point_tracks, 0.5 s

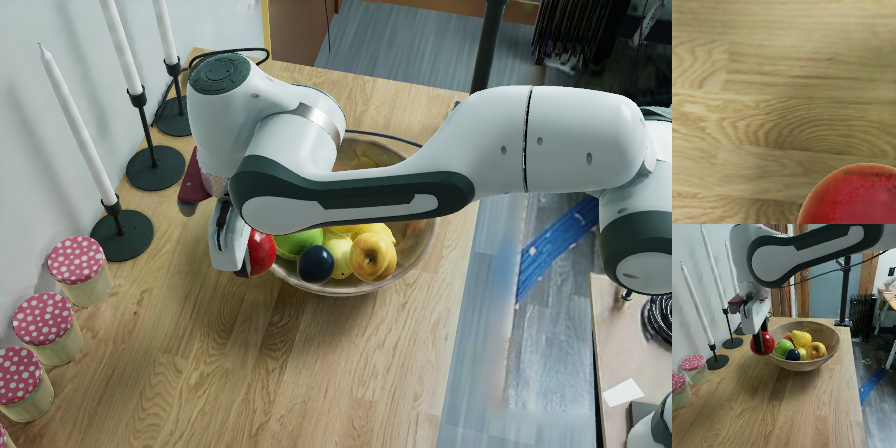R -125 35 1101, 1 60 80, 14 -79 59, 66. Camera 1087, 0 -59 -80
0: (240.2, 196.0, 1.005)
1: (242.7, 273.1, 1.075)
2: (255.1, 224.5, 1.127)

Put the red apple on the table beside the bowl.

0: (217.6, 259.1, 1.085)
1: (224.4, 315.2, 1.168)
2: (231.7, 289.5, 1.195)
